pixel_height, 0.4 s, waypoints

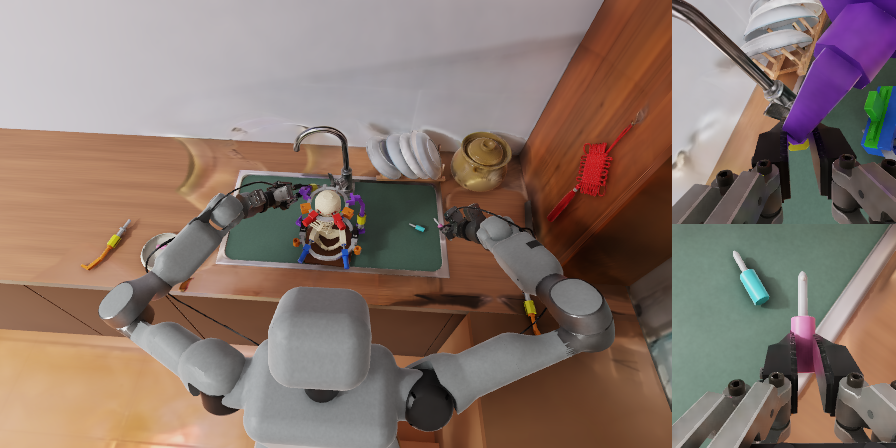R 374 1157 742, -21 81 55, 84 -13 52, 14. L -96 1029 815, 71 40 58, 34 53 -78, 12. Camera 1227, 0 84 55, 100 0 0

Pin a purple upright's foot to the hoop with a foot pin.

R426223069503459494486 L305192191482500510489
